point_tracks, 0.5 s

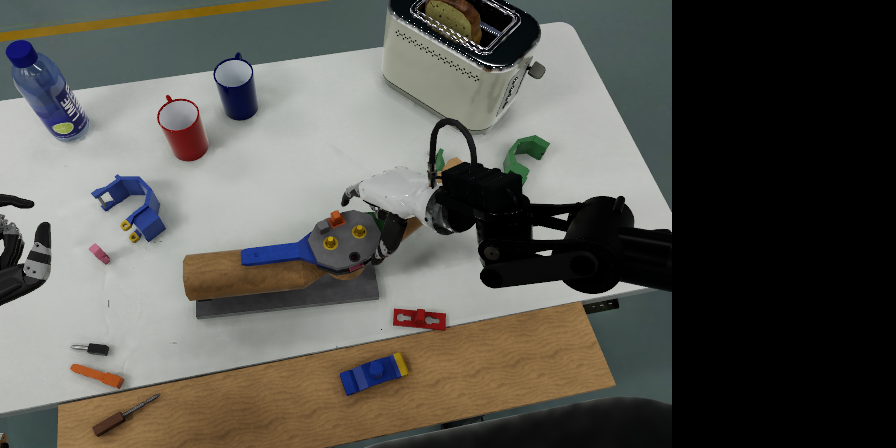R 37 15 808, -64 60 48, -40 -80 45, 88, tips -59 105 179, -55 207 187, -64 126 142, -82 132 131, -102 138 120. L -303 -8 573, 79 -61 2, -61 -79 1, 19, tips 20 127 183, 22 184 193, 28 136 142, 50 141 136, 71 145 129. Camera 867, 0 -46 -89
0: (422.4, 181.1, 0.749)
1: (378.7, 265.9, 0.783)
2: (346.5, 204.7, 0.832)
3: (-0.059, 0.105, 0.179)
4: (-0.055, 0.207, 0.187)
5: (-0.064, 0.126, 0.142)
6: (-0.082, 0.132, 0.131)
7: (-0.102, 0.138, 0.120)
10: (-59.3, 289.5, 0.570)
11: (24.4, 200.7, 0.573)
12: (48.2, 231.5, 0.573)
13: (0.020, 0.127, 0.183)
14: (0.022, 0.184, 0.193)
15: (0.028, 0.136, 0.142)
16: (0.050, 0.141, 0.136)
17: (0.071, 0.145, 0.129)

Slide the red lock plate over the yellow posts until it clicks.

0: (423.3, 183.0, 0.747)
1: (380.3, 269.2, 0.781)
2: (346.8, 205.4, 0.831)
3: (-0.059, 0.106, 0.179)
10: (-59.5, 289.5, 0.570)
11: (22.7, 198.5, 0.573)
12: (50.0, 233.8, 0.573)
14: (0.022, 0.183, 0.193)
